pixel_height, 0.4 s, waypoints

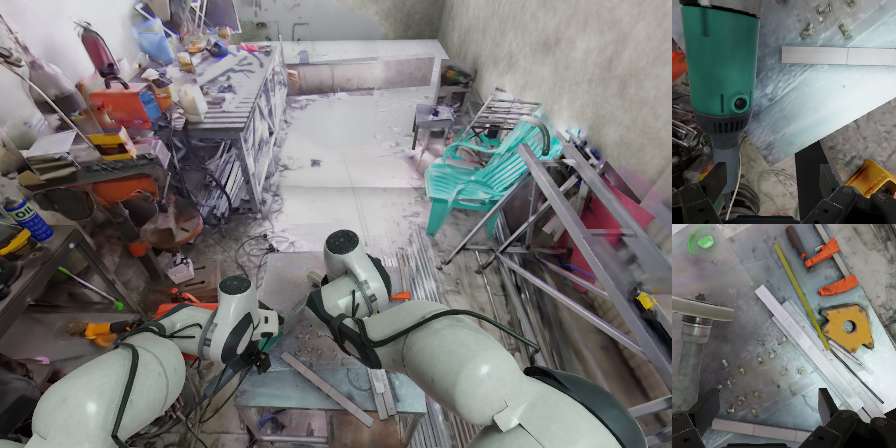R 18 850 516, 6 98 18, 87 4 -48, 88. L -265 955 386, -8 99 -10, 81 1 -58, 86. Camera 1107, -1 71 70, 100 2 0

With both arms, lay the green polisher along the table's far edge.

R312300196483523507501 L218366121501515498499
